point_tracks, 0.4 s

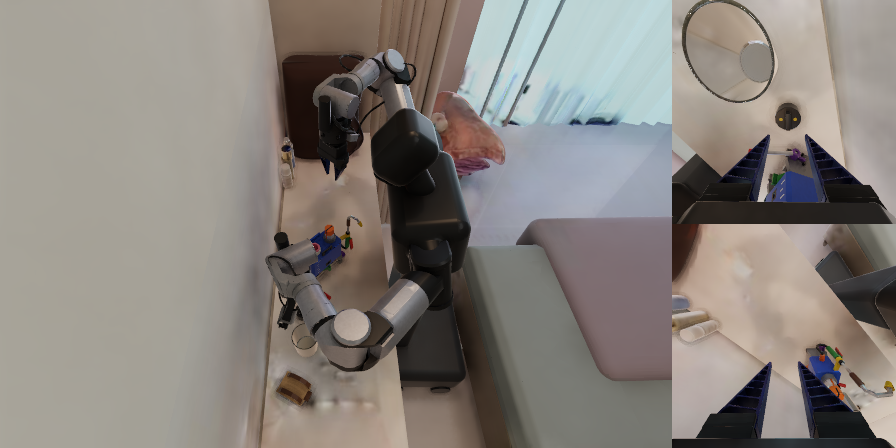R -12 -170 1219, 1 60 80, 71 56 -43, 40. L -108 249 1110, 0 61 79, -95 -24 18, 54. Camera 1118, 0 -61 -79
0: (331.8, 148.3, 1.123)
1: (326.4, 170.6, 1.232)
2: (338.7, 179.3, 1.206)
10: (298.4, 285.2, 1.015)
11: (290.8, 299.8, 1.117)
12: (312.9, 306.3, 1.104)

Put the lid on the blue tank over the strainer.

0: (331.9, 148.2, 1.123)
1: (326.5, 170.5, 1.232)
2: (338.8, 179.3, 1.206)
10: (298.1, 285.7, 1.019)
11: (292.6, 300.8, 1.119)
12: (310.2, 305.9, 1.109)
